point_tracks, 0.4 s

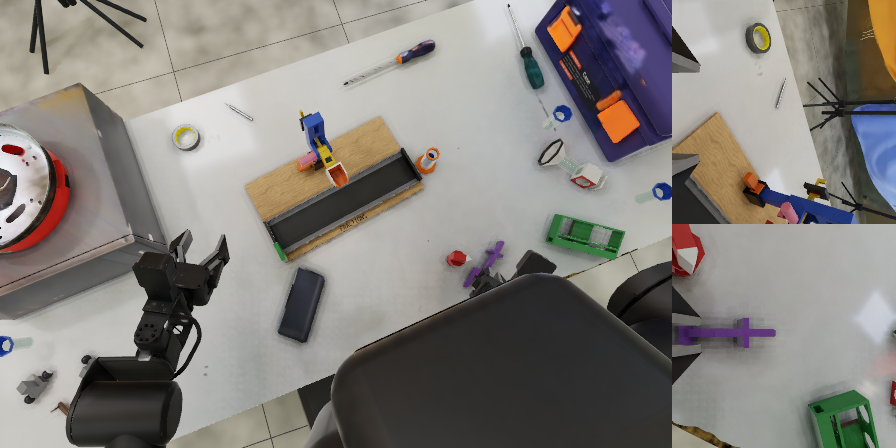R 331 113 817, 28 -29 91, 86 51 -10, 15. L -241 30 709, 11 -72 68, 99 13 -3, 59. Camera 893, 0 -19 -98
0: (497.3, 304.6, 0.707)
1: (483.9, 273.0, 0.818)
2: (498.7, 281.5, 0.815)
10: (180.4, 295.3, 0.627)
11: (226.6, 242.8, 0.708)
12: (184.7, 237.4, 0.710)

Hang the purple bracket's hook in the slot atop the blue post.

0: (495.0, 293.7, 0.742)
1: (482.7, 264.5, 0.853)
2: (496.7, 272.6, 0.850)
10: (180.6, 295.3, 0.627)
11: (227.0, 242.8, 0.708)
12: (184.5, 237.4, 0.710)
